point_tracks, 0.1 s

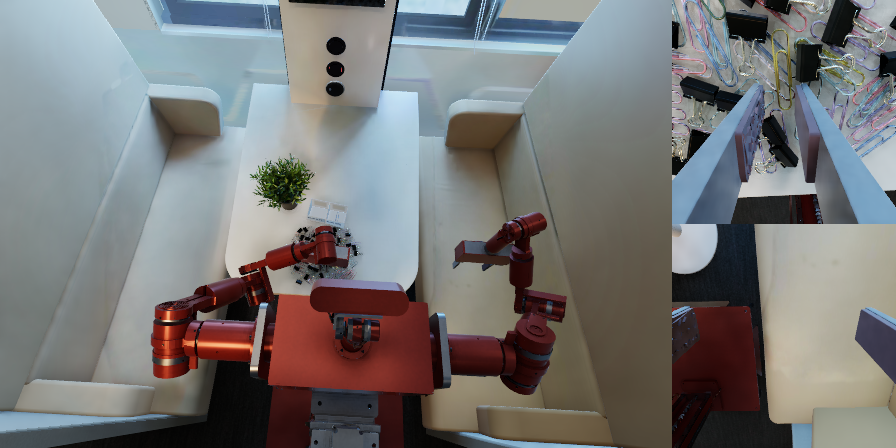R 456 144 1186, -2 41 91, 100 8 -2, 94. L -43 159 1243, -3 45 89, 99 12 -3, 18. Camera 1201, 2 -45 -89
0: (483.7, 254.3, 1.077)
1: (452.8, 264.8, 1.187)
2: (486.3, 267.4, 1.185)
10: (324.1, 256.0, 1.136)
11: (329.3, 269.0, 1.242)
12: (318.9, 267.7, 1.244)

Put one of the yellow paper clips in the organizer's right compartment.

0: (483.7, 254.4, 1.077)
1: (452.8, 264.9, 1.187)
2: (486.3, 267.5, 1.185)
10: (323.9, 256.4, 1.138)
11: (329.3, 269.4, 1.244)
12: (319.1, 268.2, 1.245)
